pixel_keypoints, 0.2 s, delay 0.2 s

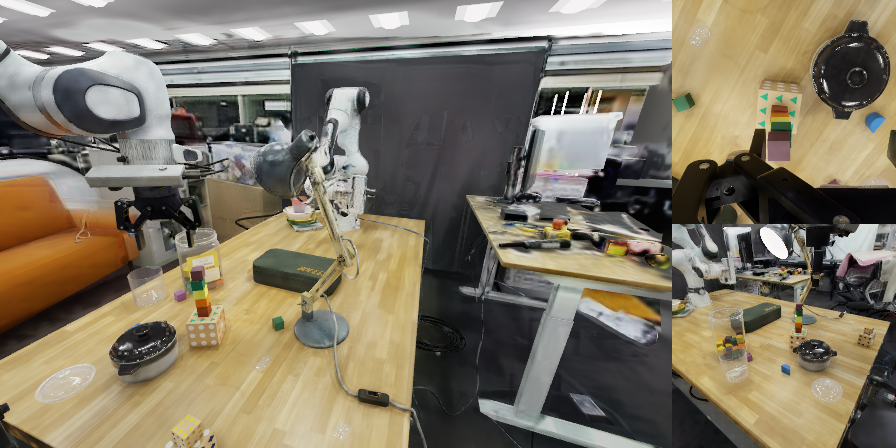R -351 49 572, -2 95 31, -98 5 -21, 87. Camera 515, 2 -95 -32

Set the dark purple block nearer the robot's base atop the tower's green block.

R323450504362532504303537502
